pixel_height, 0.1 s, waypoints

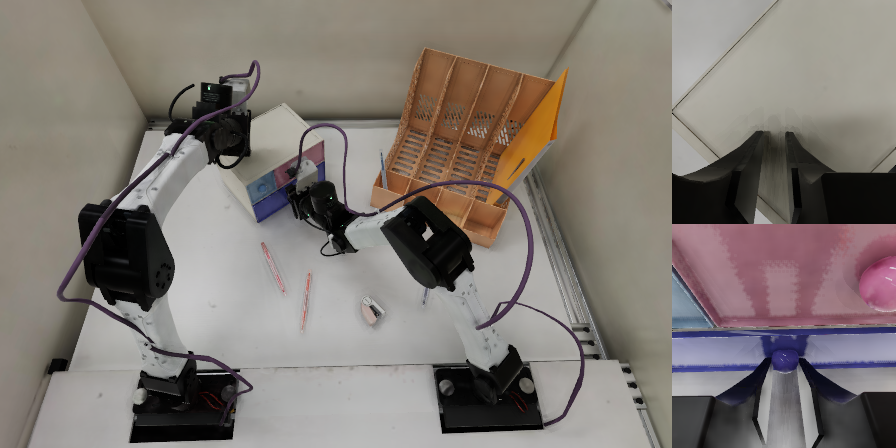R -106 819 581, -60 27 75, 78 0 62, 20. L -216 674 620, 8 68 73, 99 0 -10, 20. Camera 856, 1 86 52, 100 -1 0

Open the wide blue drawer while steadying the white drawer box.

R312211046496501500480 L243152166497500501499
